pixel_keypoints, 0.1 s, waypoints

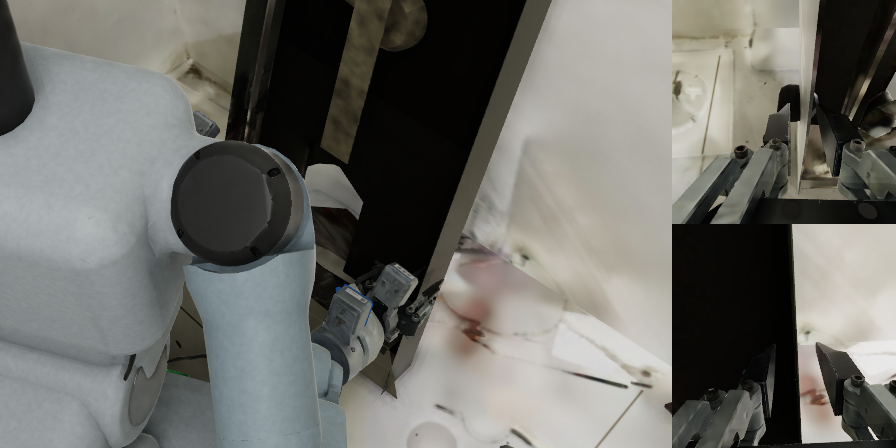R 130 73 1355, 59 -37 72, 77 53 -36, 31. L -169 -87 1509, 44 -2 90, 76 53 -36, 20. Camera 1423, 0 -54 -84

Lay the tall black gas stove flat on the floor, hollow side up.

R550641522584572520610599521 L356406509409419508392402507
